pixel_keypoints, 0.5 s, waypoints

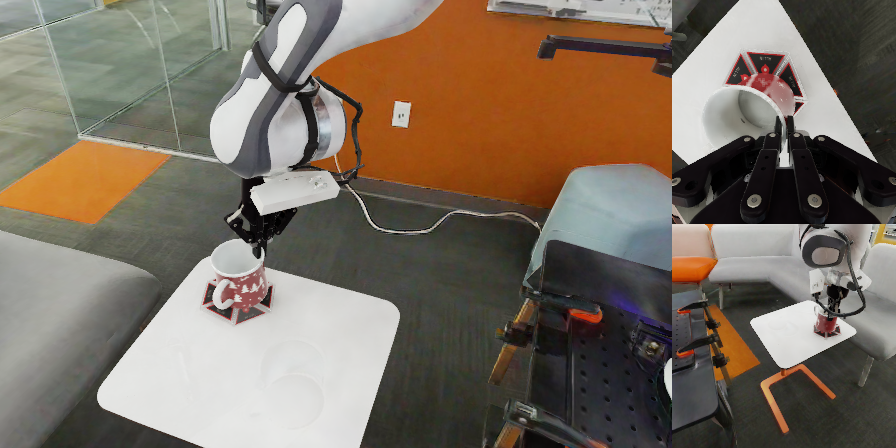R -136 46 787, -15 83 54, 79 -23 57, 7. Camera 632, 5 -79 -61

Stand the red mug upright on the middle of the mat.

R425448505415538506425534501
